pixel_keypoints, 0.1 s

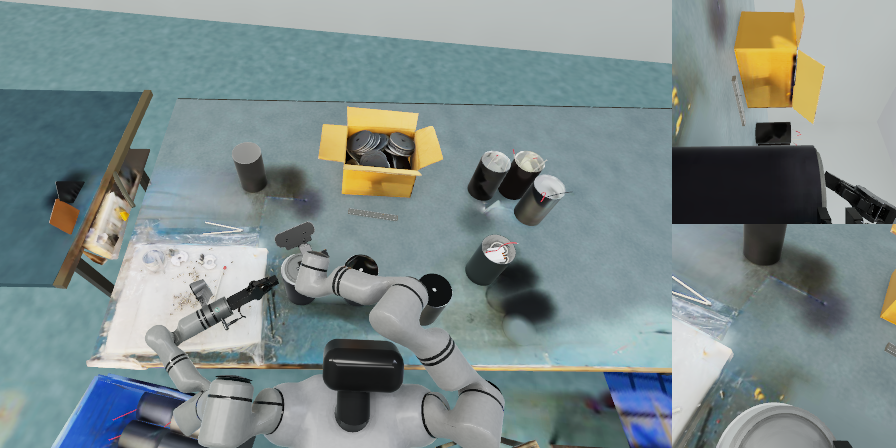R -66 99 1110, -6 1 100, 91 -41 6, 0. L -181 164 1090, 85 -44 30, 3 -52 -85, 18. Camera 1189, 2 -53 -85

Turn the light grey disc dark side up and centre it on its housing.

R478556503475553503481549503 L400616504438580500439589507
